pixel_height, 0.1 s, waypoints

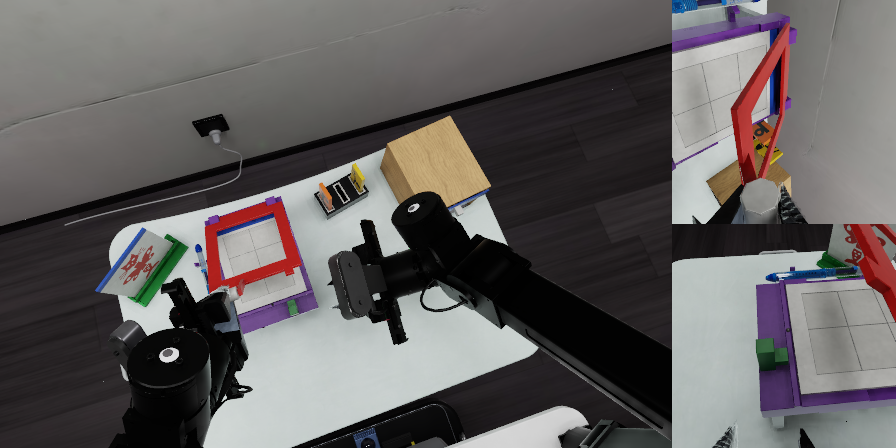R 11 632 45, -79 58 -21, -25 1 97, 29. L -132 544 33, 3 72 69, -25 -66 70, 17. Camera 807, 1 97 23, 100 -1 0

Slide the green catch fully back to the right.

R339294174501501500499 L246328198492500498487
